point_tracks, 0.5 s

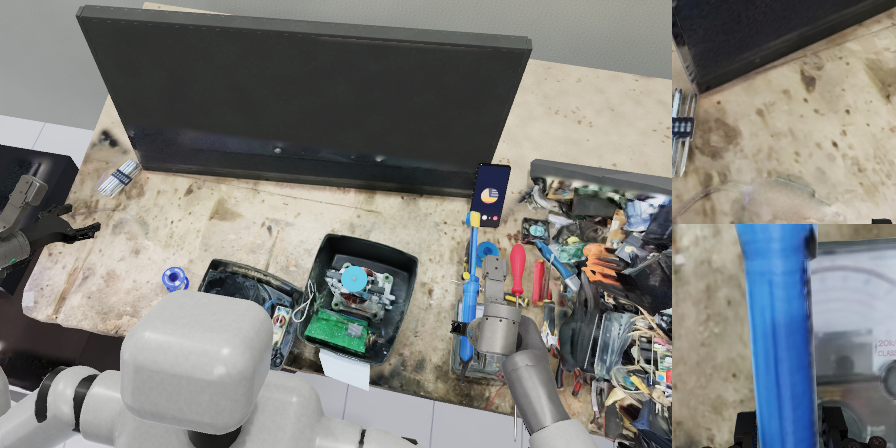R 264 215 1186, 3 18 98, 98 17 -6, 33. L -514 -12 1201, 46 -33 83, 84 47 -27, 72. Camera 1237, 0 -48 -88
0: (481.3, 331.2, 1.068)
1: (455.5, 329.2, 1.188)
2: (481.8, 334.1, 1.184)
10: (28.8, 238.8, 1.102)
11: (98.0, 228.7, 1.189)
12: (65.0, 207.3, 1.214)

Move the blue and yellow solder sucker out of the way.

0: (444.2, 321.0, 1.114)
1: (430.6, 321.6, 1.233)
2: (440.1, 323.4, 1.232)
